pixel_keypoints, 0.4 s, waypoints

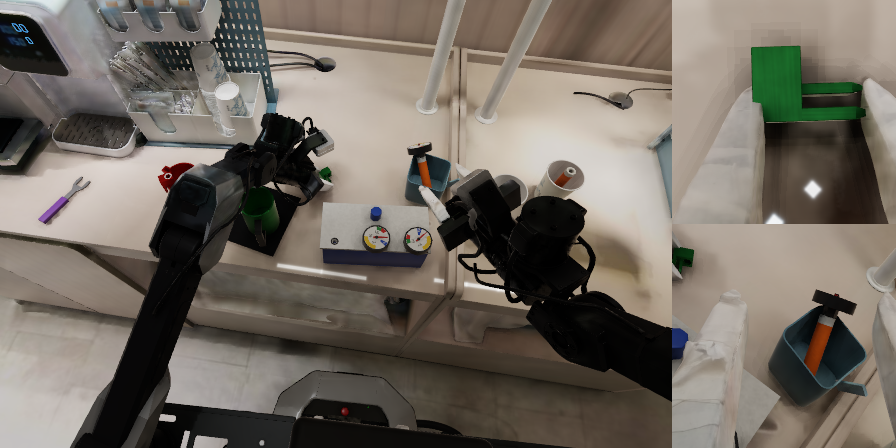R 156 -63 578, -37 -65 67, 82 -56 -8, 46. L -30 -103 893, 54 5 84, 54 75 -39, 39. Camera 762, 0 -45 -89

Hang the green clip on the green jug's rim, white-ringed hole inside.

R622491542554437523583390507 L452414484489432495484423478
